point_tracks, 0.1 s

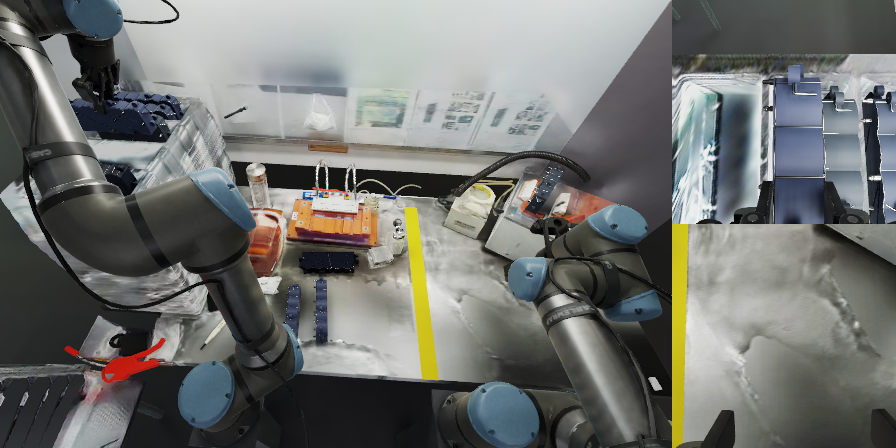R 494 146 821, -2 46 89, 100 6 -1, 88. L -545 -282 734, -37 57 73, 7 -77 64, 34. Camera 947, 3 -63 -77
0: (552.4, 263.4, 0.715)
1: (503.0, 278.0, 0.822)
2: (544.2, 280.6, 0.820)
10: (94.2, 54.8, 0.646)
11: (110.4, 98.4, 0.751)
12: (98.0, 110.5, 0.717)

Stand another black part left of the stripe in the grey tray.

0: (552.3, 263.4, 0.715)
1: (503.0, 278.0, 0.822)
2: (544.1, 280.7, 0.821)
10: (99.5, 63.9, 0.660)
11: (111.0, 109.0, 0.754)
12: (106.5, 113.6, 0.741)
